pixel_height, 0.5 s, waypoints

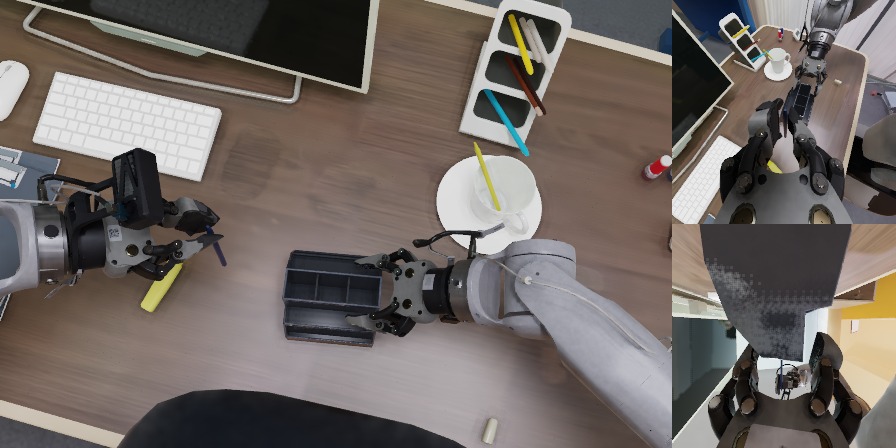R 28 889 157, -82 57 8, -10 0 -99, 74. L -137 707 192, 88 43 20, 22 0 -97, 6. Camera 1034, 0 96 27, 100 0 0

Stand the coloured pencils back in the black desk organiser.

R396287192504498499497 L210232327500500500494
